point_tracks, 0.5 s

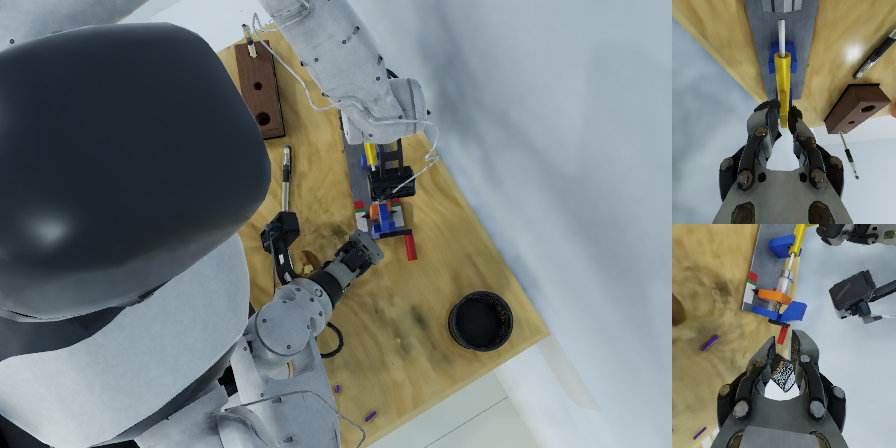R 45 34 1257, 52 -49 70, 48 -51 -71, 20. L 49 -159 1312, -4 -5 100, -99 16 -3, 10. Camera 1359, 0 -16 -99
0: (323.2, 289.6, 1.173)
1: (359.2, 252.8, 1.271)
2: (372.7, 239.8, 1.243)
10: (373.8, 116.5, 1.192)
11: (358.1, 124.0, 1.311)
12: (376.7, 121.1, 1.312)

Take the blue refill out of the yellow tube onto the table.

0: (321.9, 274.0, 1.176)
1: (359.9, 238.5, 1.272)
2: (372.1, 225.3, 1.244)
10: (369.4, 86.9, 1.186)
11: (360.2, 116.2, 1.303)
12: (372.8, 114.2, 1.304)
